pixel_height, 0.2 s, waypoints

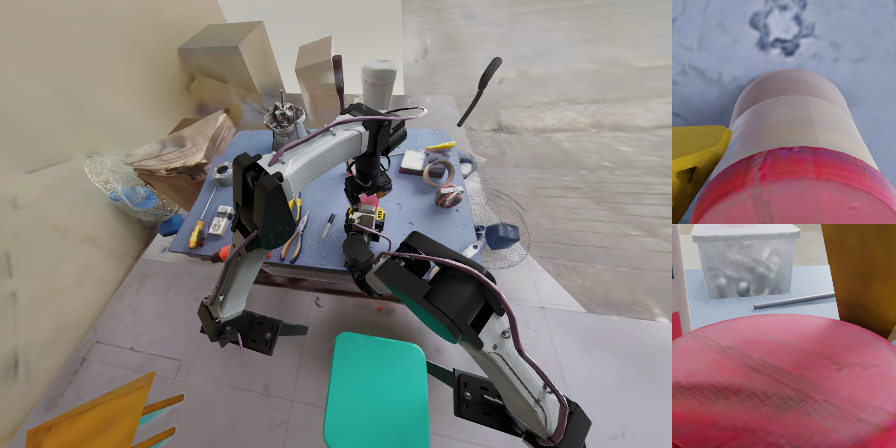R 37 518 333, 27 0 96, 96 -1 -27, 57. L 37 478 342, 3 100 1, 94 -3 35, 61. Camera 568, -10 87 48, 99 12 0

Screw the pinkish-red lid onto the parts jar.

R366209051501497501485 L367200085502554501496
